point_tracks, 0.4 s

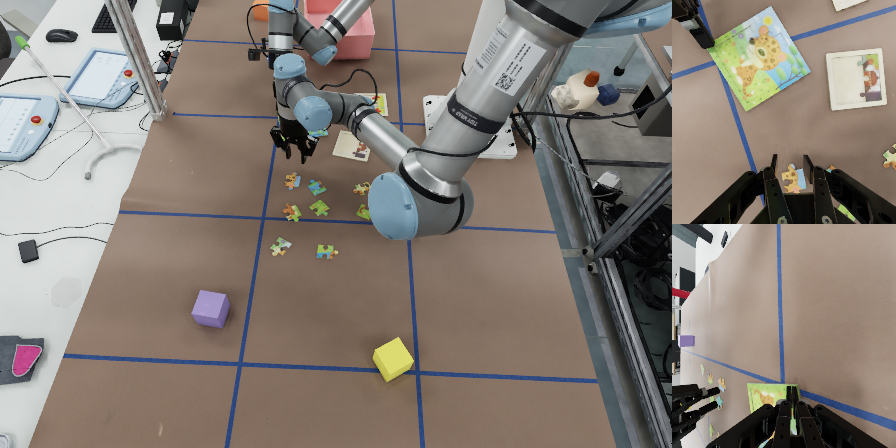R -184 -381 1466, -6 93 35, 5 -35 94, 5. L -116 -195 1313, -2 57 82, 94 29 -18, 45. Camera 1017, 2 -56 -82
0: (280.3, 67.9, 1.424)
1: (278.9, 107.2, 1.455)
2: (280.2, 106.4, 1.478)
10: (293.8, 126.4, 1.214)
11: (306.6, 160.1, 1.307)
12: (285.9, 154.2, 1.319)

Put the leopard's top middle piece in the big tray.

0: (280.7, 68.3, 1.426)
1: (279.5, 107.5, 1.457)
2: (280.8, 106.7, 1.480)
10: (289.6, 148.7, 1.205)
11: (303.5, 179.1, 1.302)
12: (281.2, 176.6, 1.306)
